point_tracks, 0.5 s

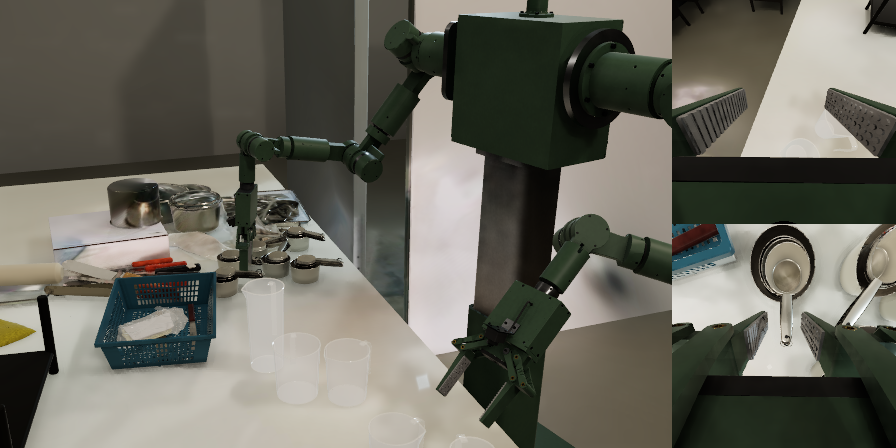R -249 105 1952, -6 94 35, 10 -34 93, 42. L 187 277 1059, -62 77 -14, -53 -28 80, 85. Base. Camera 862, 0 -94 -34
0: (246.4, 221.4, 1.910)
1: (243.4, 266.6, 1.923)
2: (248.3, 257.8, 1.981)
10: (507.6, 345.1, 1.076)
11: (438.0, 392.5, 1.100)
12: (485.5, 426.8, 1.017)
base: (0.000, 0.000, 0.000)

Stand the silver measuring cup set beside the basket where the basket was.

0: (246.4, 227.4, 1.916)
1: (243.7, 272.5, 1.929)
2: (248.8, 263.5, 1.987)
10: (507.5, 345.2, 1.076)
11: (438.0, 392.6, 1.101)
12: (485.4, 426.9, 1.017)
